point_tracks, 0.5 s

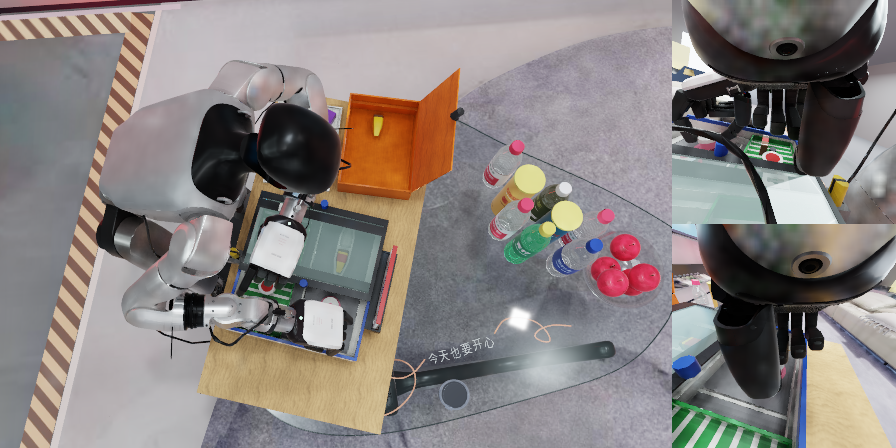R -29 221 1228, -8 26 96, 100 1 8, 36, tips 6 86 207, -10 172 200, -14 78 131, -32 79 122, -52 87 115. L -178 110 1194, -70 28 66, 31 -71 63, 55, tips -53 -80 191, -71 -188 184, -50 -79 119, -66 -79 108, -83 -83 96. Camera 1457, 0 -27 -96
0: (326.1, 322.5, 1.112)
1: (309.5, 327.9, 1.225)
2: (335.7, 327.9, 1.230)
3: (0.006, 0.086, 0.207)
4: (-0.010, 0.172, 0.200)
5: (-0.014, 0.078, 0.131)
6: (-0.032, 0.079, 0.122)
7: (-0.052, 0.087, 0.115)
10: (287.2, 263.3, 1.115)
11: (257.3, 263.3, 1.217)
12: (242.6, 291.2, 1.170)
13: (-0.053, -0.080, 0.191)
14: (-0.071, -0.188, 0.184)
15: (-0.050, -0.079, 0.119)
16: (-0.066, -0.079, 0.108)
17: (-0.083, -0.083, 0.096)

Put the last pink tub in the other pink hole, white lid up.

0: (326.2, 322.8, 1.112)
1: (318.0, 328.4, 1.226)
2: (327.4, 328.4, 1.228)
7: (-0.051, 0.087, 0.115)
10: (288.3, 266.2, 1.108)
11: (257.3, 264.7, 1.211)
12: (241.5, 294.8, 1.159)
14: (-0.071, -0.187, 0.184)
